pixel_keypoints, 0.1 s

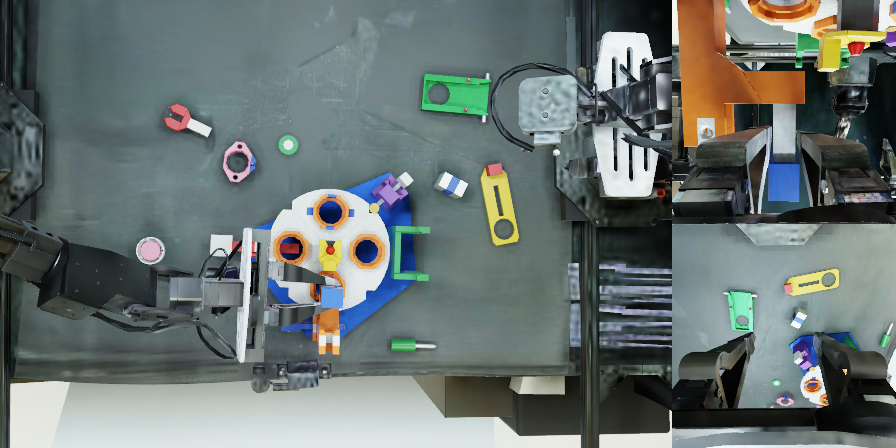R 258 -97 629, -15 3 99, -1 100 -3, 57. L -14 84 678, 95 5 30, 4 -100 4, 18. Camera 852, 6 -3 -100

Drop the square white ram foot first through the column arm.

R808332500734313500734423500 L386604500488593500488618501
